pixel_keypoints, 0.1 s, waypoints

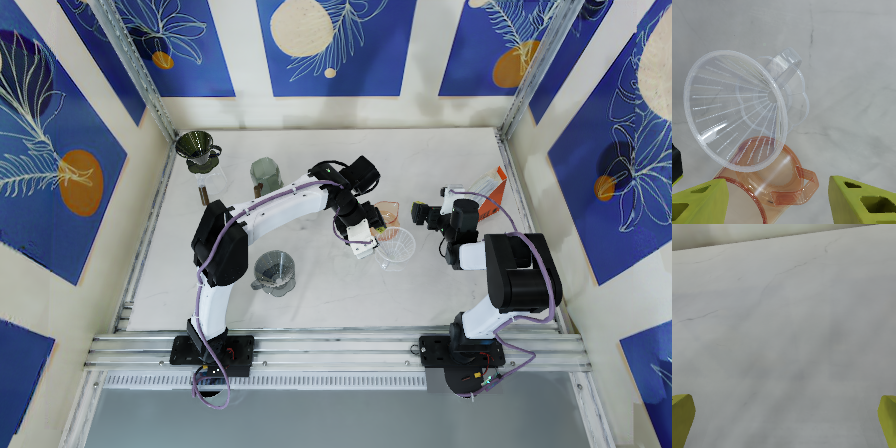R 282 -54 1046, -13 -54 84, 99 0 15, 93. L 83 29 929, 45 51 74, -87 45 22, 49. Camera 950, -2 -52 -85

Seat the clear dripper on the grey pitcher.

R614506500 L525489530531535528557516526
